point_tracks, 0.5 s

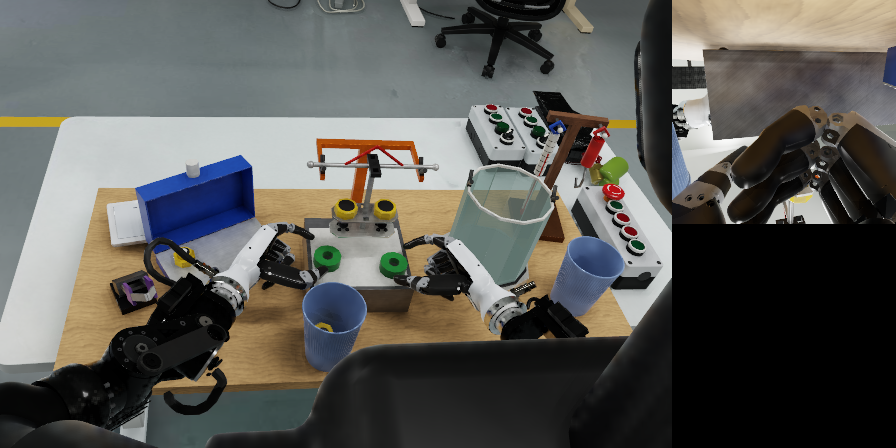R 97 56 884, -95 -28 10, 27 -65 71, 57, tips -47 117 181, -48 192 195, -54 128 145, -73 134 134, -93 140 125. L -29 43 873, 94 -11 33, -31 -69 65, 58, tips 34 98 189, 35 188 200, 41 122 149, 63 127 142, 84 130 134. Camera 742, 10 -71 -70
0: (484.5, 287.3, 0.873)
1: (398.1, 282.2, 0.857)
2: (408.2, 244.7, 0.912)
3: (-0.047, 0.117, 0.181)
4: (-0.048, 0.192, 0.195)
5: (-0.054, 0.128, 0.145)
6: (-0.073, 0.134, 0.134)
7: (-0.093, 0.140, 0.125)
10: (232.1, 265.3, 0.833)
11: (307.8, 234.7, 0.898)
12: (323.8, 274.1, 0.848)
13: (0.034, 0.098, 0.189)
14: (0.035, 0.188, 0.200)
15: (0.041, 0.122, 0.149)
16: (0.063, 0.127, 0.142)
17: (0.084, 0.130, 0.134)

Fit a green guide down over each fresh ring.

0: (473.1, 289.1, 0.883)
1: (391.8, 269.4, 0.887)
2: (394.5, 259.9, 0.902)
3: (-0.047, 0.123, 0.180)
4: (-0.051, 0.182, 0.196)
10: (244.4, 268.4, 0.846)
11: (324.0, 252.0, 0.893)
12: (328.2, 262.1, 0.880)
13: (0.034, 0.104, 0.190)
14: (0.037, 0.177, 0.201)
